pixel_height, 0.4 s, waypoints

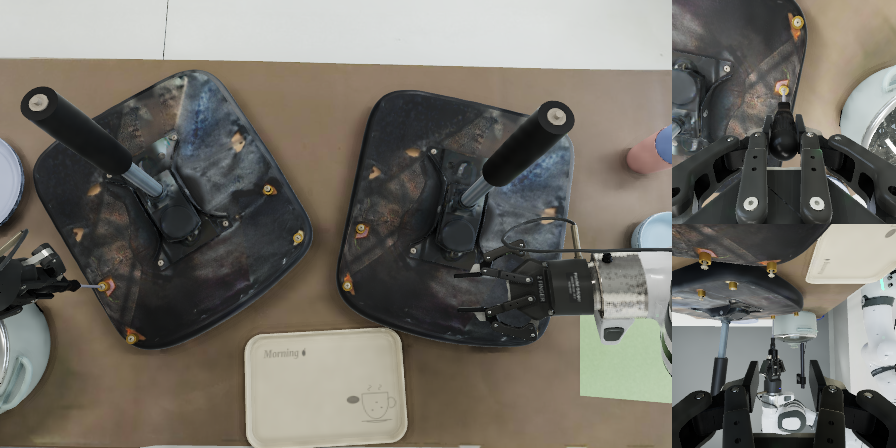R 196 636 -4, -91 42 -6, 6 -1 -100, 45. L -417 657 7, 0 100 -1, -72 0 -69, 26. Camera 874, 1 99 15, 100 -1 0

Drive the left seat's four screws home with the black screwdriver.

R463293238500500500499 L052286217499520500474
